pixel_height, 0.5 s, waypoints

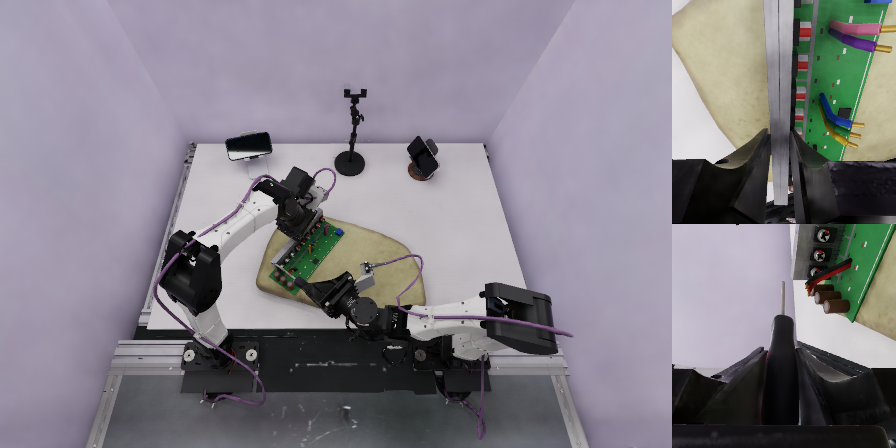R -61 809 289, -69 21 69, 22 97 -8, 26. L -111 858 466, 17 95 25, 82 0 -57, 16. Camera 970, 0 86 51, 100 0 0

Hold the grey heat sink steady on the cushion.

R317297156509492488474 L295246091489500505484
